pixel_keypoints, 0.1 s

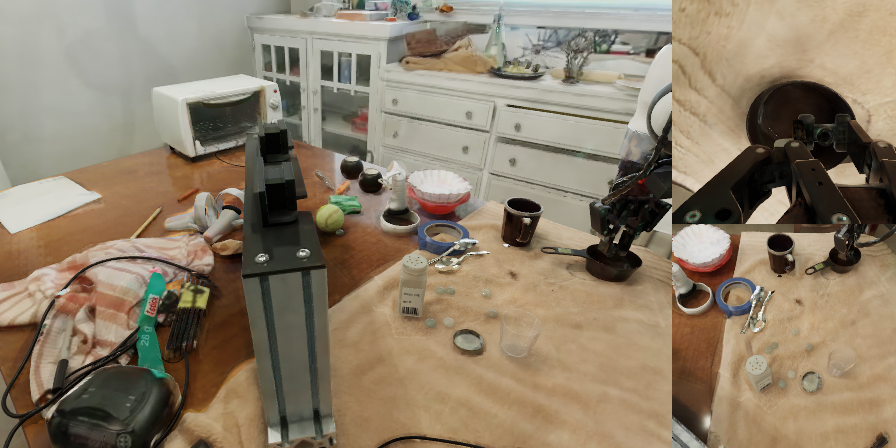R 512 39 749, 0 87 50, -99 6 -10, 35. Camera 491, -1 -86 -51

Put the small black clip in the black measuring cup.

R804442506785530504775530509
